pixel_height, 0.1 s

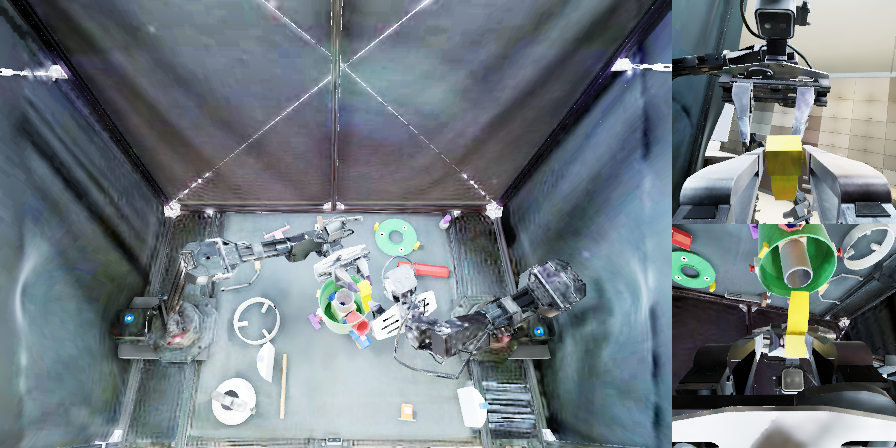R 111 846 239, -40 72 56, -88 -12 -46, 41. L 74 861 274, 47 -48 -74, -88 -17 -45, 25. Camera 1228, 1 89 45, 100 -1 0

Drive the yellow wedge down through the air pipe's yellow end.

R392273394500499486520 L359282365507499502475
